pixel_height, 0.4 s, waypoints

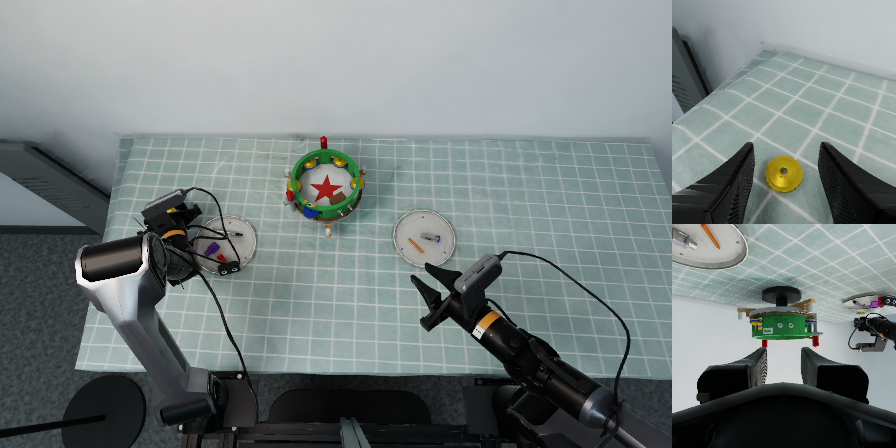R 165 682 183, -58 40 71, -77 -1 -63, 30. L -413 813 392, -46 37 81, 87 0 50, 45. Camera 851, 0 92 39, 100 0 0

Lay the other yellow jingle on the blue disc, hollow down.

R424275169500500500501 L165205027501493501501
